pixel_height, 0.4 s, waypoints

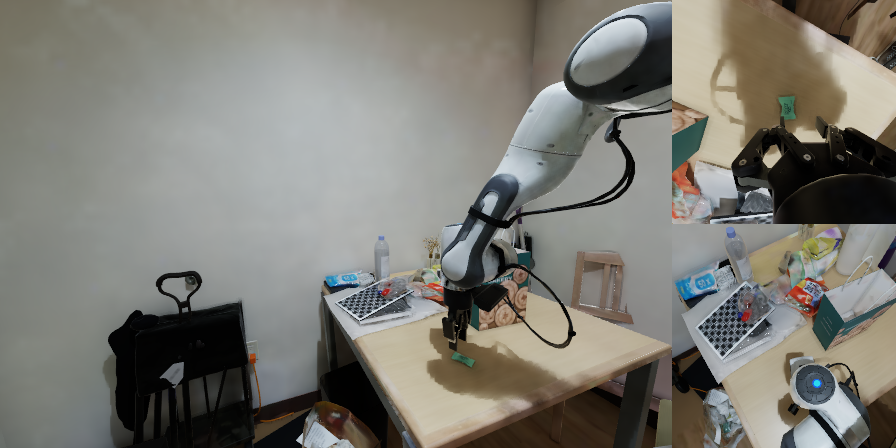R 336 454 622, 2 100 -3, -76 0 -65, 58. Camera 520, -1 15 99, 100 4 0

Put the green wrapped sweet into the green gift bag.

R463342058503490502499
